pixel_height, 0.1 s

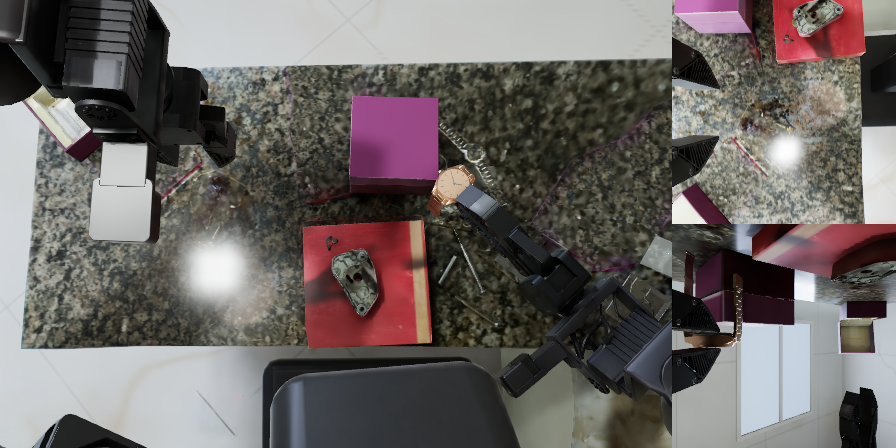R 126 781 175, -68 0 73, 0 -100 0, 15. L -177 670 205, 0 100 0, -100 0 4, 43. Camera 886, -4 98 19, 100 4 0

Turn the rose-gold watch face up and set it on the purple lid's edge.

R468200104500500500485 L197153216500500500501
